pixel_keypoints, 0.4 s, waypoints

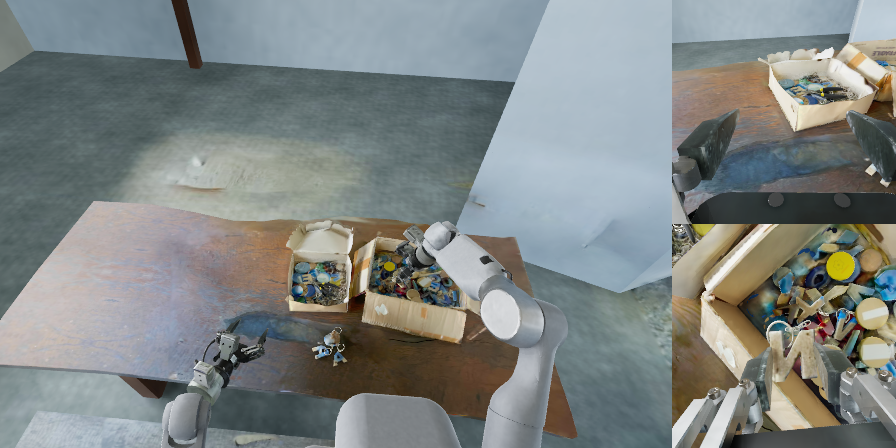R 223 186 1230, -22 49 84, 72 -50 48, 37. L -242 296 1059, 32 -49 81, 94 27 -21, 88. Camera 1188, 3 -67 -74

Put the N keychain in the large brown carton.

R584566545569588548572583533
